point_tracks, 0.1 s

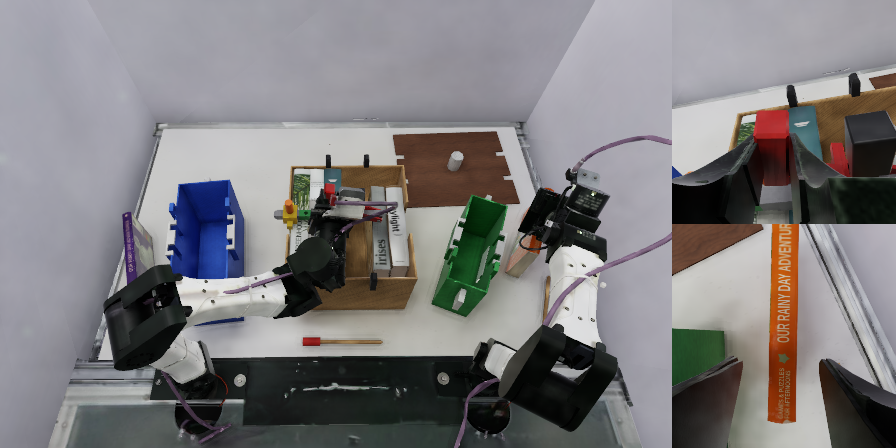R 465 6 902, 33 -26 91, 91 36 -22, 56. L -16 -59 809, 2 -92 40, 98 11 18, 20. Camera 944, 0 -51 -86
0: (554.7, 242.8, 0.793)
1: (528.5, 220.5, 0.911)
2: (563.7, 232.9, 0.893)
10: (326.0, 251.0, 0.761)
11: (337.9, 195.3, 0.813)
12: (318.1, 192.8, 0.806)

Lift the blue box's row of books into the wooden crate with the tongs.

0: (554.7, 242.9, 0.793)
1: (528.6, 220.5, 0.911)
2: (563.6, 232.8, 0.894)
10: (322.8, 252.7, 0.762)
11: (329.2, 196.5, 0.813)
12: (319.3, 195.5, 0.809)
